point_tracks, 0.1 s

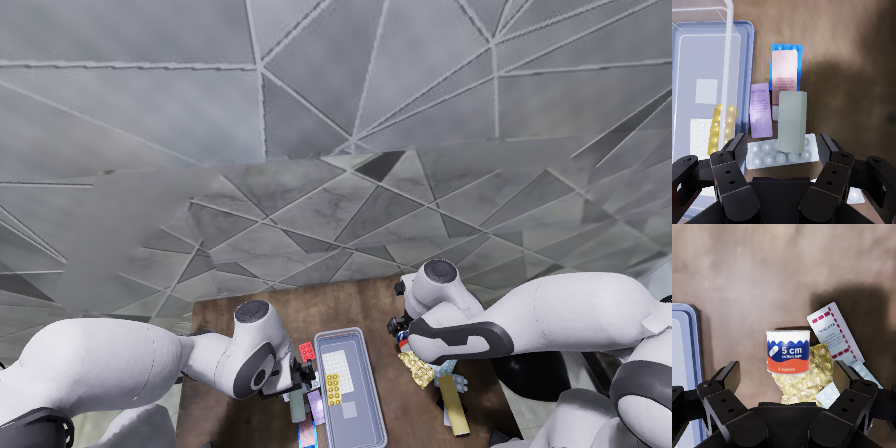R 213 306 1002, -3 63 78, 97 -15 17, 85. L -108 425 897, 18 77 61, -96 27 -5, 66. Camera 1067, 1 -63 -77
0: (419.2, 312.6, 0.908)
1: (392.7, 334.3, 0.993)
2: (427.0, 327.0, 1.010)
10: (281.0, 364.9, 0.823)
11: (277.7, 394.2, 0.894)
12: (310.0, 384.4, 0.899)

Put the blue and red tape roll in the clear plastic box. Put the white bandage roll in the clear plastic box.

0: (416.4, 320.0, 0.941)
1: (391.8, 340.6, 1.027)
2: (425.2, 333.0, 1.042)
10: (285.0, 372.9, 0.854)
11: (279.0, 400.3, 0.925)
12: (310.6, 391.7, 0.932)
